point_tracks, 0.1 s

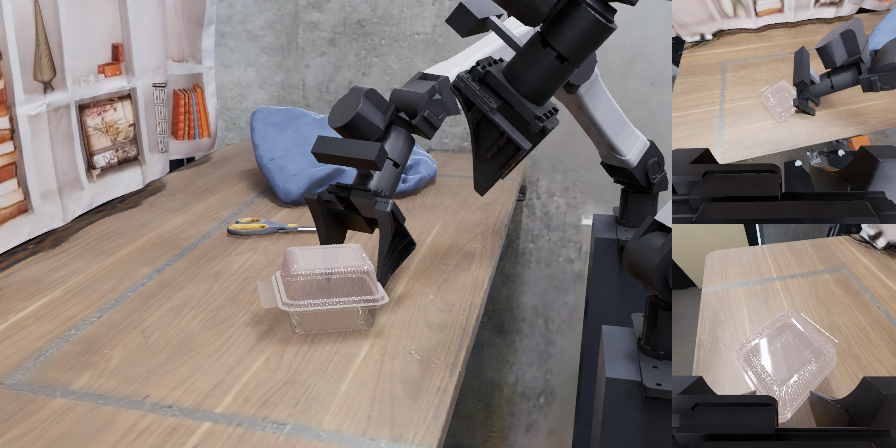R 25 69 1059, -37 86 -35, -85 -16 51, 74. L 172 -51 877, -56 65 51, 45 -28 85, 74. Camera 419, -1 -95 -30
0: (387.4, 199.0, 1.101)
1: (387.1, 284.5, 1.035)
2: (324.8, 270.7, 1.082)
10: (575.3, 95.0, 0.816)
11: (507.7, 167.1, 0.917)
12: (482.9, 186.8, 0.838)

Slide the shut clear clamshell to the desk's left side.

0: (388.8, 206.7, 1.088)
1: (390.0, 293.7, 1.022)
2: (326.8, 280.5, 1.070)
10: (575.4, 95.0, 0.816)
11: (507.9, 167.1, 0.917)
12: (483.0, 186.9, 0.837)
